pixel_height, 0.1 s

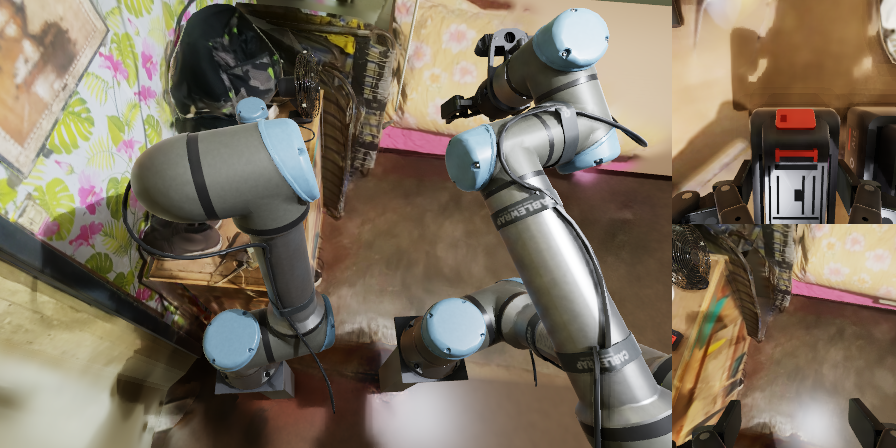R 278 559 559, -5 88 47, 100 1 8, 87. L -192 951 658, 0 100 0, 28 0 96, 68. Camera 988, 1 87 48, 100 -1 0

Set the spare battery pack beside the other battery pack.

L271186038500499500514
